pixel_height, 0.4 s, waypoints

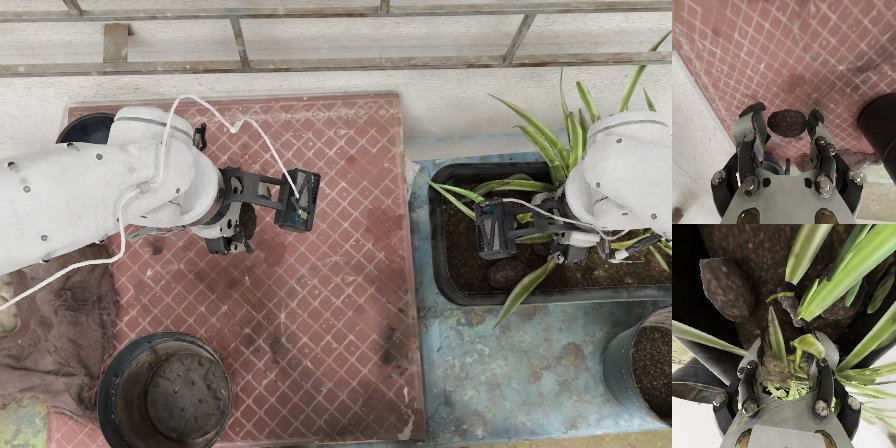R 287 825 209, 0 100 -1, -3 1 100, 60. L -114 802 219, 27 96 5, -13 9 -99, 53. Camera 935, 0 97 26, 100 0 0

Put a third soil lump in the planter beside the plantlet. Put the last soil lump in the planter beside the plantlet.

R557230129500501500502 L290221146501498500485
